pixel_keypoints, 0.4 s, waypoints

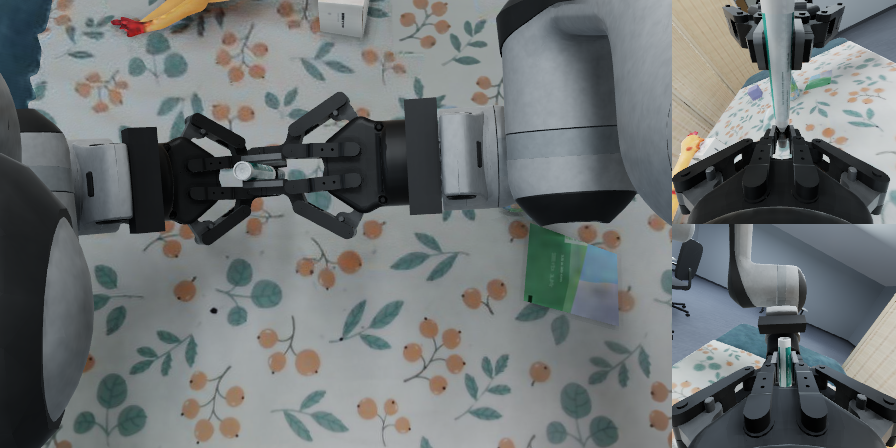R -63 -47 728, -99 5 14, -5 -100 -2, 15. L -70 -49 828, 89 -8 46, 8 100 3, 15. Camera 860, 0 -40 -92

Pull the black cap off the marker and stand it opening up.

R559408481423436478422402478 L320434532432442533431414533
